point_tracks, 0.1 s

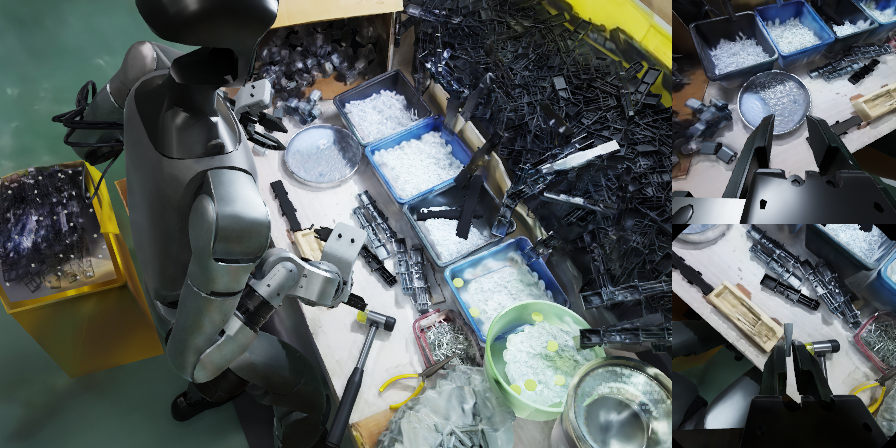R 13 93 1037, 24 6 97, 89 38 -24, 7. L -99 -155 1193, 82 36 45, -5 82 -57, 35. Camera 995, 0 -55 -83
0: (324.6, 285.1, 0.920)
1: (336.4, 279.8, 1.040)
2: (351.6, 286.6, 1.034)
10: (221.9, 109.4, 1.139)
11: (279.8, 150.1, 1.178)
12: (282.7, 127.3, 1.209)

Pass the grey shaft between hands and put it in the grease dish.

0: (329.6, 270.5, 0.933)
1: (337.9, 260.9, 1.052)
2: (350.0, 264.0, 1.049)
10: (231.6, 105.2, 1.140)
11: (284.9, 153.0, 1.165)
12: (293.3, 131.5, 1.195)
